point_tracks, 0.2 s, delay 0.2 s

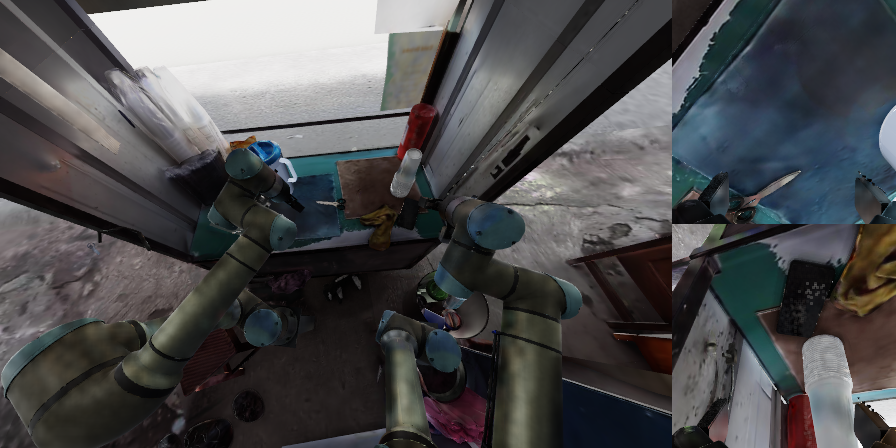R 340 -70 615, 20 -25 95, -97 -19 16, 88. L -166 -88 743, 18 17 97, -73 -63 25, 87. Camera 1654, -5 -44 -89
0: (454.2, 209.1, 0.501)
1: (457.4, 205.5, 0.607)
2: (422.6, 199.8, 0.623)
10: (279.7, 191.5, 0.627)
11: (285.1, 193.9, 0.756)
12: (303.5, 210.1, 0.729)

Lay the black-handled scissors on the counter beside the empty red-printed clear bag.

0: (434.4, 191.8, 0.545)
1: (443.1, 188.7, 0.644)
2: (410.9, 182.5, 0.664)
10: (305.4, 184.9, 0.680)
11: (309.5, 189.1, 0.811)
12: (319.5, 209.2, 0.775)
